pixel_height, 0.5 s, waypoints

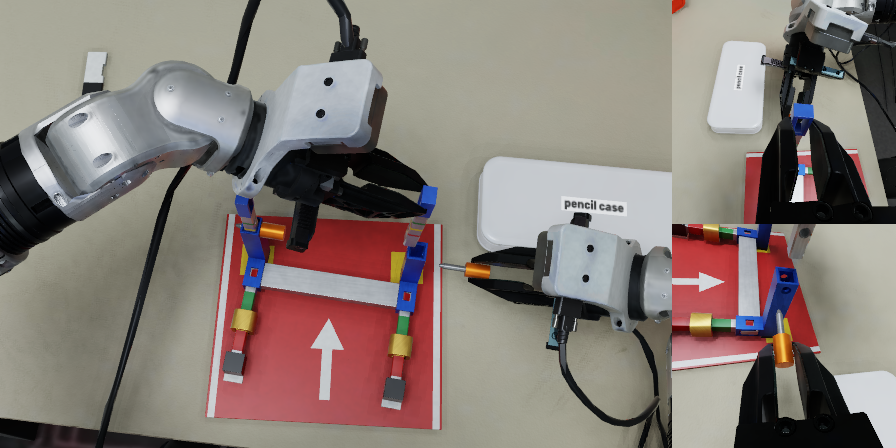R 123 613 188, -83 49 25, 16 -21 96, 12. L 53 493 205, 89 43 -13, -15 0 -99, 13. Camera 689, 0 94 35, 100 0 0

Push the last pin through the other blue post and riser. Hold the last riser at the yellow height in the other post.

R481265082504500501488 L420196197497501498487
